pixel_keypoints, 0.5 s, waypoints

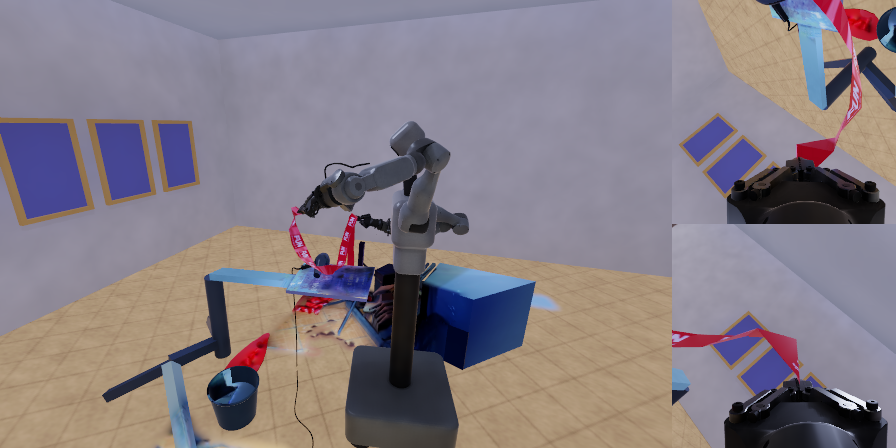R 95 -44 1904, -96 -26 -11, 19 -90 40, 3. L -134 -43 1124, -57 22 79, -31 84 -45, 2. Camera 783, 0 -95 -30

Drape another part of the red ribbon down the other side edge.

R534497500515491501516488498 L484503463472535458472530457
